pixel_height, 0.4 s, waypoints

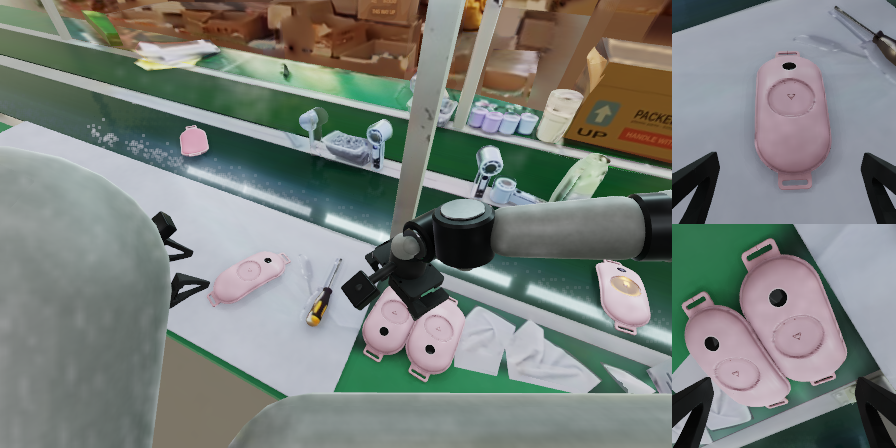R 111 503 319, 3 100 2, -52 -1 86, 89. L -275 516 386, 65 60 46, 58 0 -81, 89. Base. Camera 630, 0 71 70, 100 0 0

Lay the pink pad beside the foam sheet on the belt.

R394306109508474488501 L195266118500500500501 B500500500
